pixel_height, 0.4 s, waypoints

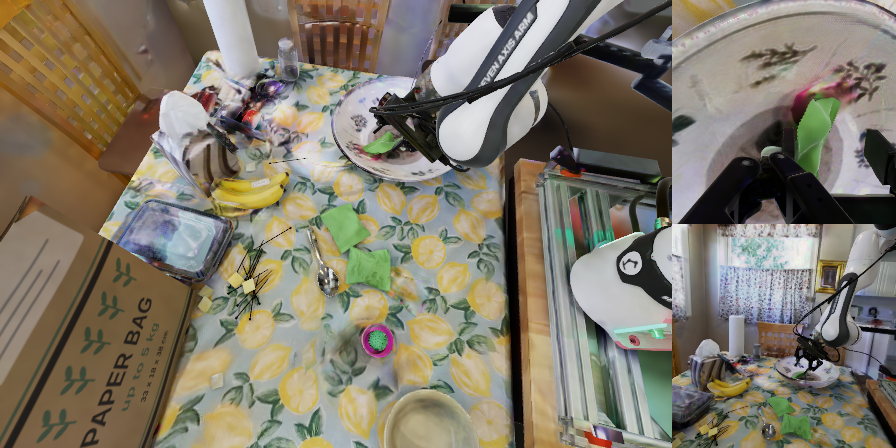R 121 555 505, -35 91 24, -75 -42 51, 55. Camera 638, 0 89 45, 100 -1 0

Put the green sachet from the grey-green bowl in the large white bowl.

R395133111500500500534
